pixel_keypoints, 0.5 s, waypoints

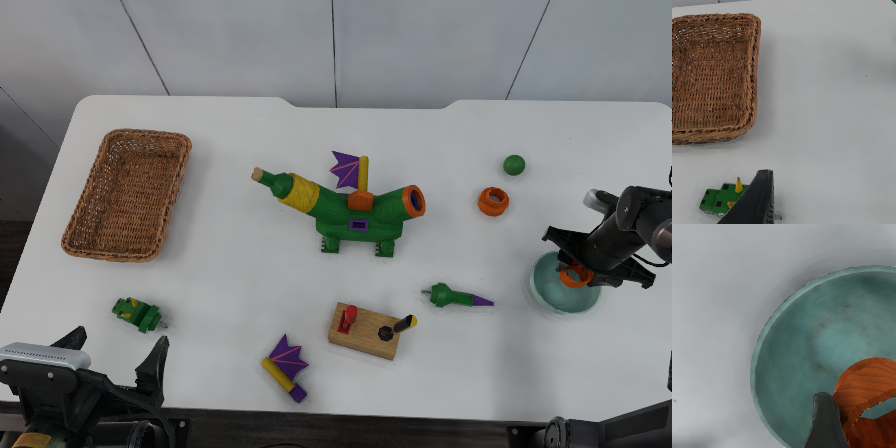R 413 81 789, 4 44 90, 85 45 -26, 46. L -266 146 567, 11 -54 83, 99 10 -6, 99. Camera 855, -3 -44 -90

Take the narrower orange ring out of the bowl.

R739488504701531497713528519
